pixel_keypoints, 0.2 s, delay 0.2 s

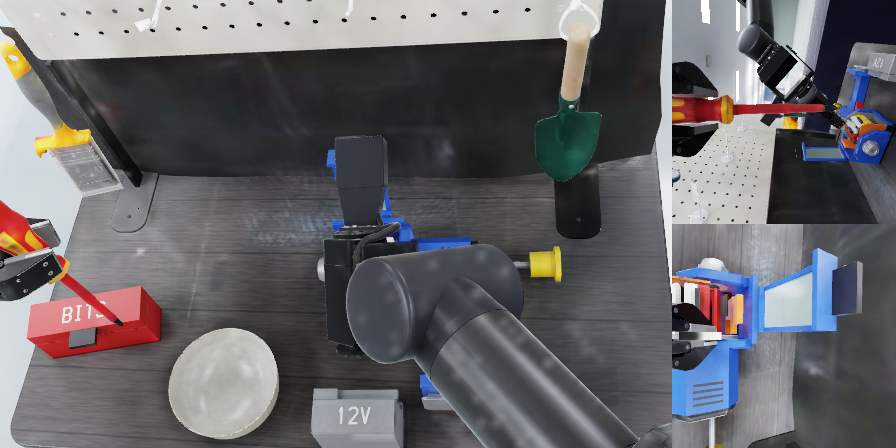R 59 39 863, 21 -7 98, 98 -4 -21, 7. L -246 22 665, 96 -27 11, -27 -71 65, 24. Camera 856, -19 -51 -84

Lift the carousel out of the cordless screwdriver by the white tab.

R527532438537513446557512447 L101600500206527488206554512
